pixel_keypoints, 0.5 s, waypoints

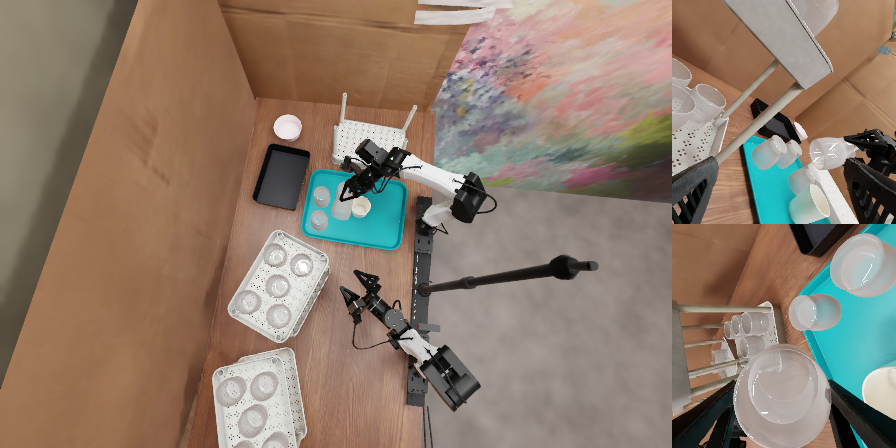R 37 -97 1164, -65 55 52, 44 -28 85, 59. L 47 191 1098, -73 -66 16, 48 -67 -57, 90. Camera 1310, 0 -27 -96

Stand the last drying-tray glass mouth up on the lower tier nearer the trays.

R540450461510488440516488434 L553626482535577456517597483
